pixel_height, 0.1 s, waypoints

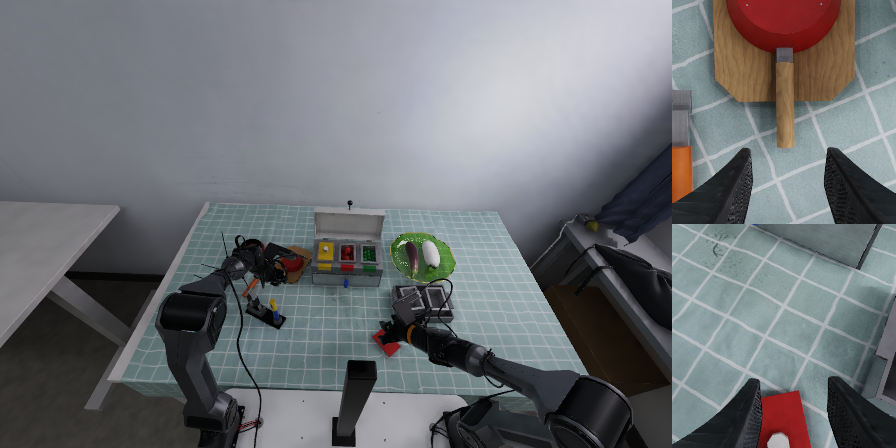R 176 772 352, -31 75 58, 88 -1 47, 36. L -192 793 511, 14 94 30, 91 0 -40, 40. Camera 865, 2 71 70, 100 -2 0

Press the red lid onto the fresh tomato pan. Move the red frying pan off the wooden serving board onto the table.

R396336076500491499501 L276278066502500500499
